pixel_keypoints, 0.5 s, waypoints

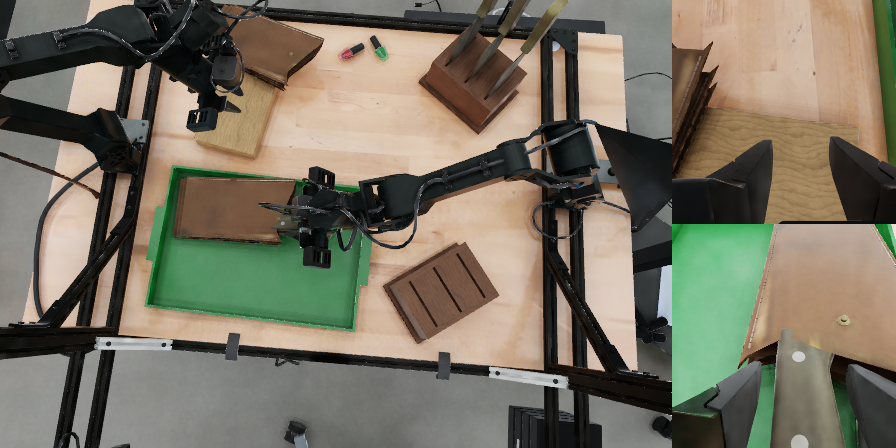R -84 -4 902, -76 10 64, 5 -98 21, 43. L -187 -232 896, 48 24 84, -13 97 -20, 28. Camera 967, 1 -20 -98

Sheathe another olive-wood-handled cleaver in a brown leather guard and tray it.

R525463434474502444478458450 L355268501399336501405298502
